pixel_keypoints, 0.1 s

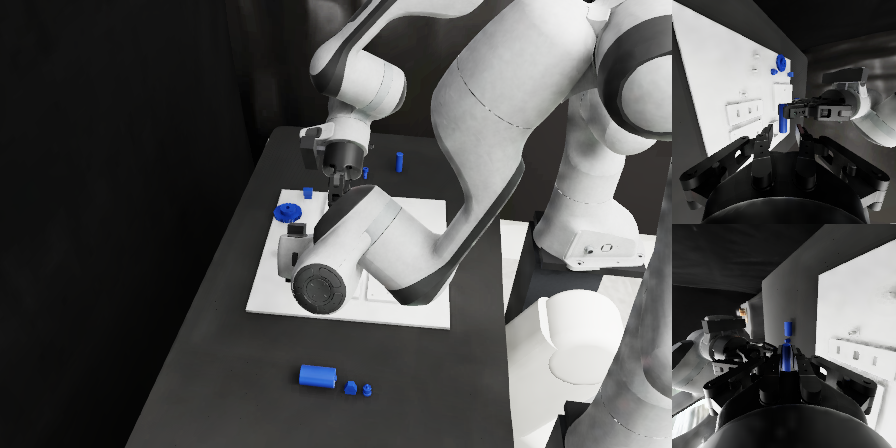R -3 5 1117, -12 93 -34, 7 35 93, 13. L 21 25 1082, 13 -17 98, 5 -98 -18, 37. Camera 880, 0 -77 -64

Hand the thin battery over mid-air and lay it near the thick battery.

R506415500498501506499507494 L501543513511496512509547512
